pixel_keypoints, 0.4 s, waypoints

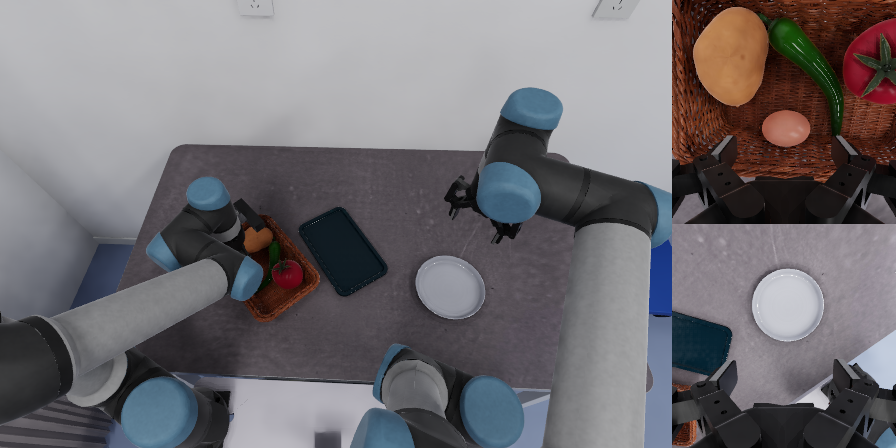R 279 6 759, 1 58 81, 76 53 -39, 85. L -251 94 988, 2 54 84, 68 61 -41, 85. Camera 967, -2 -55 -84

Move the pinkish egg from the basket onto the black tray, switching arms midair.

R656446500 L394521504417576503394537503
